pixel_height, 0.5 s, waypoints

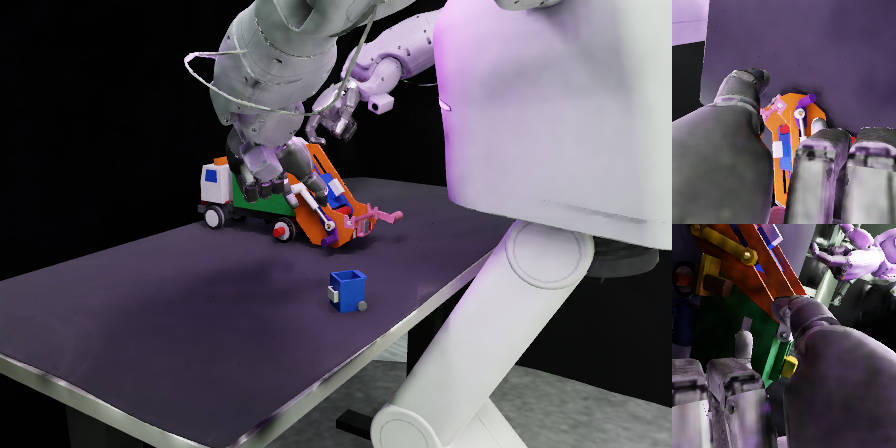R -11 157 1255, 2 54 -84, 75 -56 -34, 28, tips -40 -76 199, -36 -111 197, -18 -75 99, 1 -78 91, 19 -87 80. L -47 210 894, 45 88 17, -67 20 71, 56, tips -50 64 200, -48 130 201, -17 75 101, 3 76 93, 21 82 84. Camera 338, 0 26 97, 100 0 0

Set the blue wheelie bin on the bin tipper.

R330136183500500501502t500499500i500501500 L342247086502538556503i500500500
